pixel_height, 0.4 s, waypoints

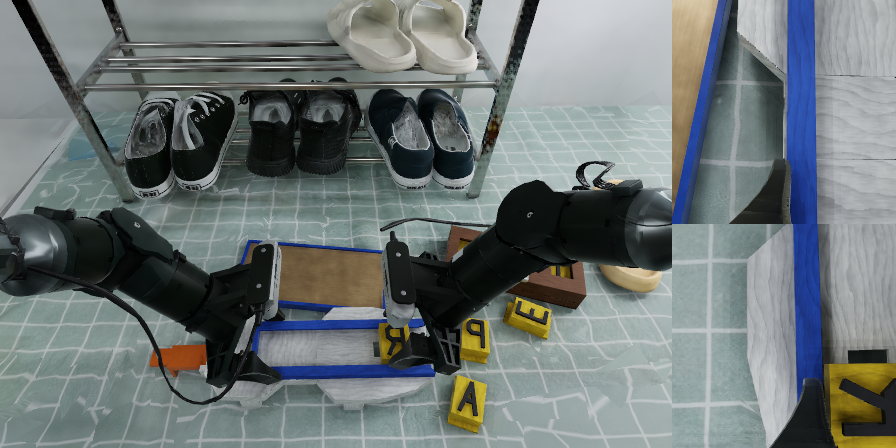R 72 455 248, -49 87 0, 0 0 100, 59. L -80 468 245, 55 83 1, 2 0 -100, 74. Camera 527, 0 72 69, 100 0 0

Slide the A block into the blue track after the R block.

R428333100500511501501 L271346057500500501477
